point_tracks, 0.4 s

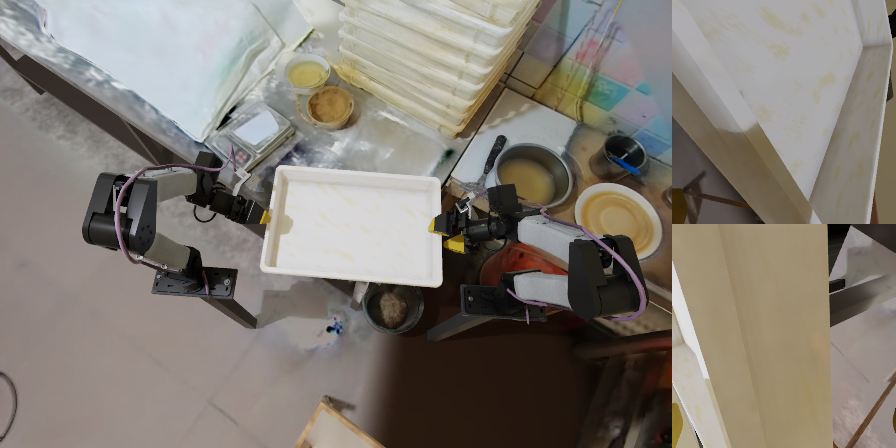R 277 34 1027, -78 16 60, 60 43 67, 94. L -192 -17 1009, 86 34 38, 38 7 -92, 94. Camera 1003, 1 -38 -92
0: (486.3, 229.9, 0.955)
1: (431.0, 227.5, 0.988)
2: (449.1, 245.1, 1.065)
10: (217.6, 200.9, 0.964)
11: (267.1, 218.9, 0.956)
12: (258.4, 216.4, 1.061)

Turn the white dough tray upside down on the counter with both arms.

0: (484.8, 232.5, 0.985)
1: (433.5, 225.5, 0.981)
2: (439.3, 240.9, 1.079)
10: (222.8, 214.7, 0.999)
11: (273.1, 217.1, 0.987)
12: (264.7, 226.0, 1.091)
